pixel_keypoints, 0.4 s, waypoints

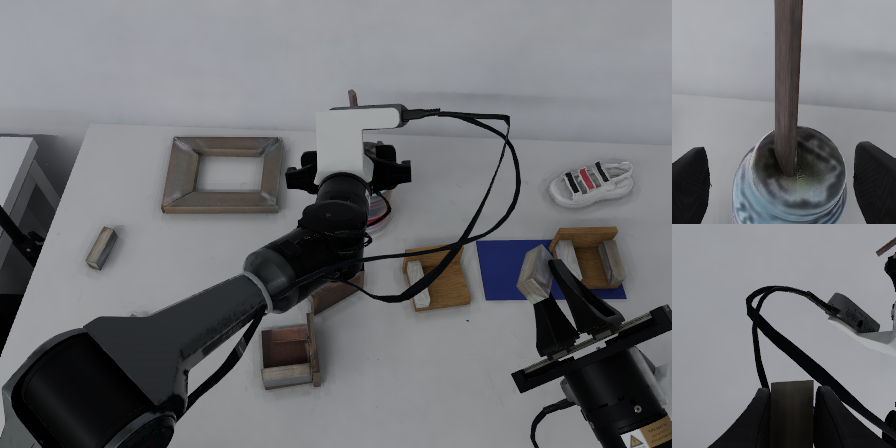R 190 50 531, -37 -86 35, -64 51 58, 16. L 22 -87 755, 10 -47 88, 99 -5 -14, 60. Camera 762, 0 -56 -83

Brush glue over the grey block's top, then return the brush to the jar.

R789779478726569466707584452 L507448476546379476485384476
